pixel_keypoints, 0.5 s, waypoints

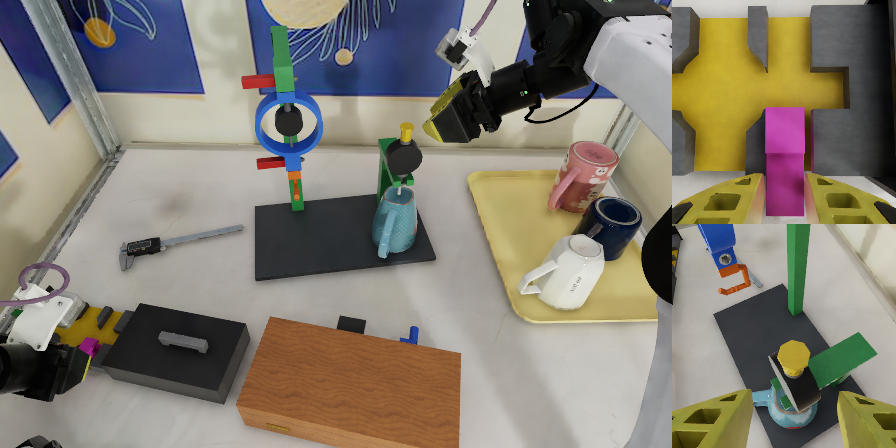R 141 -150 609, -75 19 64, 38 -66 64, 41. L -380 200 611, 12 25 96, 98 15 -16, 19. Camera 606, -1 -70 -71

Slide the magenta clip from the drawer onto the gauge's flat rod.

R681296500592362497602328502 L167718500255713498225702501
